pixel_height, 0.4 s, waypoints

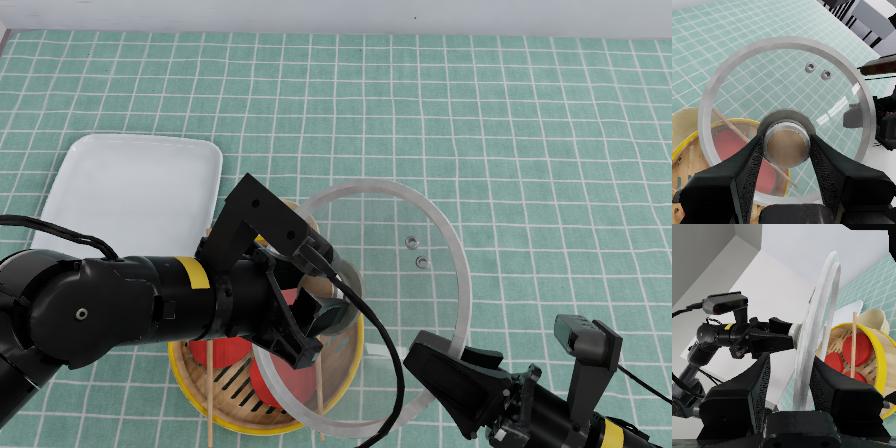R 74 438 120, -84 -7 54, 24 84 48, 37. L -19 444 176, 64 70 31, 63 -26 -73, 48. Camera 683, 0 88 48, 100 0 0

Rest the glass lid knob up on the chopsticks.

R454372236496501499499 L311284245501497498456
